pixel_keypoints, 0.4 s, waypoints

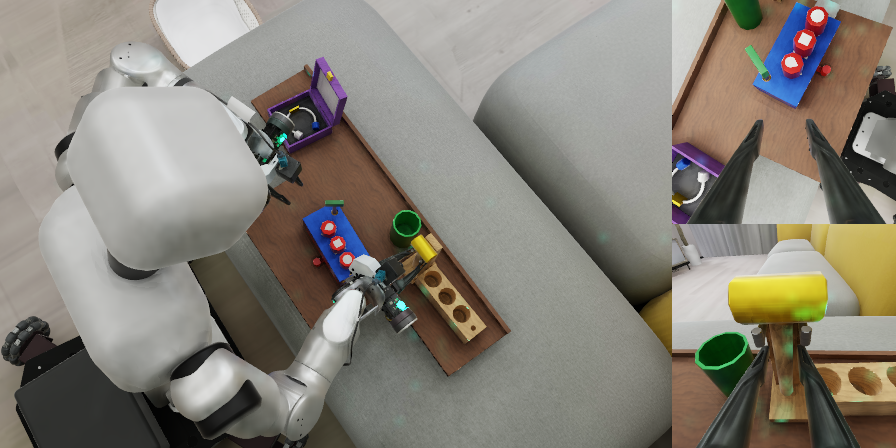R 137 56 1043, 79 -52 33, 60 77 -21, 23. L -75 -55 1048, 54 52 66, -53 82 -22, 36. Camera 1145, 0 -30 -95

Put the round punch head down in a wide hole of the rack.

R503665448531575478555599476 L480473490494557498518523497
